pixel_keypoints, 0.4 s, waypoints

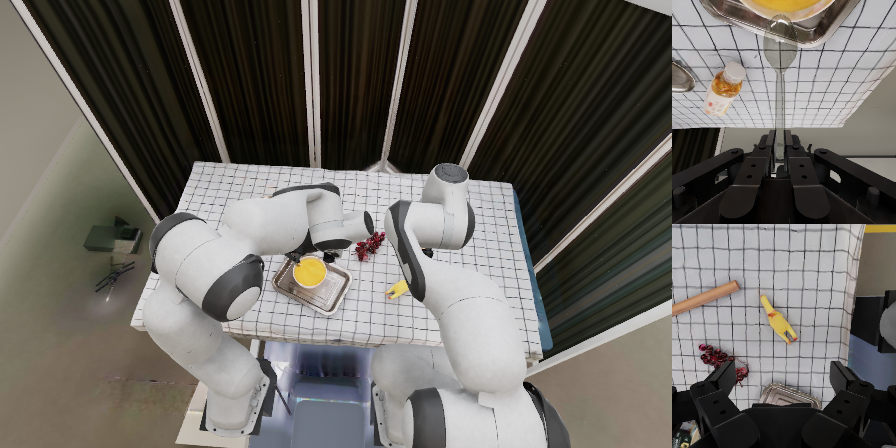R 237 71 1043, -1 55 84, -8 83 -54, 85. L -169 79 1172, -79 25 56, -12 84 -53, 7. Camera 1223, 2 -54 -84

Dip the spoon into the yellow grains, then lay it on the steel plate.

L486538530455551523455544518
